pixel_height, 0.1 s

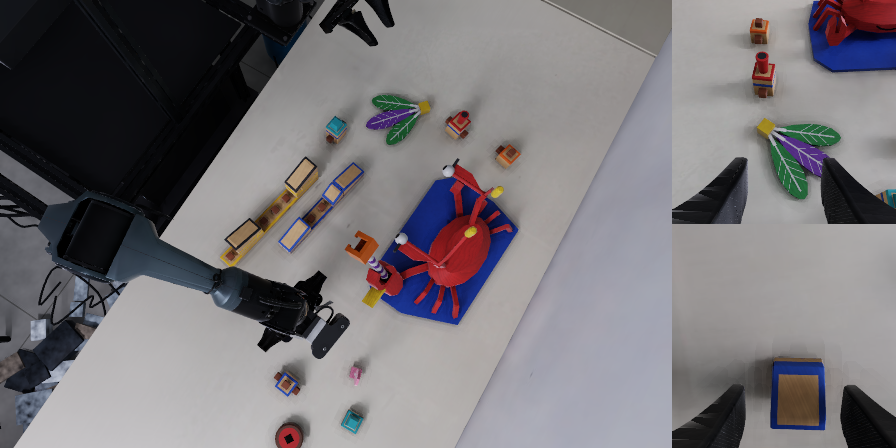R -72 917 29, 1 100 0, -63 1 -77, 50. L 75 760 517, 60 64 -48, -63 1 -77, 43. Camera 964, 0 98 21, 100 0 0

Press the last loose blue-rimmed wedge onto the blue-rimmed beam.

R297312032500500500501 L379029204500500500501
